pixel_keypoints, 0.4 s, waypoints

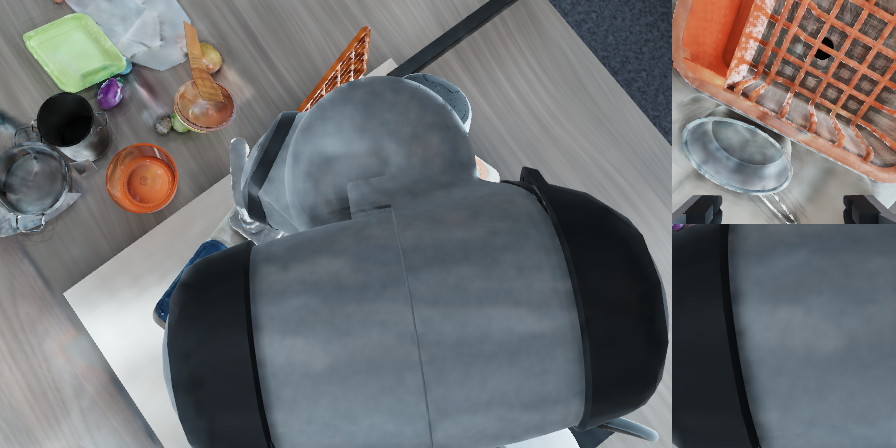R 47 11 996, -13 42 90, 98 18 6, 67. Camera 1122, 0 -18 -98

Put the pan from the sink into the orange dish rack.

R561450508523513509558521506
